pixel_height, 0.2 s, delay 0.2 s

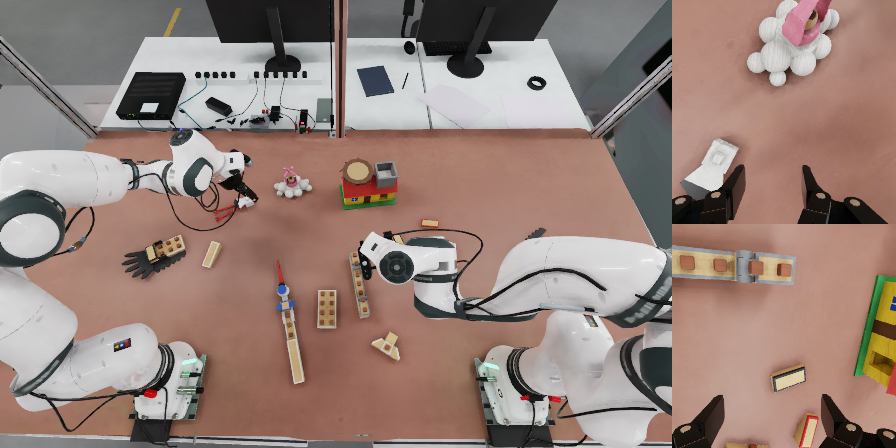R 172 896 337, 14 90 42, -20 -39 90, 82. L -327 926 575, 27 96 7, 78 -18 -60, 50. Camera 1046, -1 90 44, 100 1 0

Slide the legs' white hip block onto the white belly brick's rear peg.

R430256112493429464501 L243195064500557532501
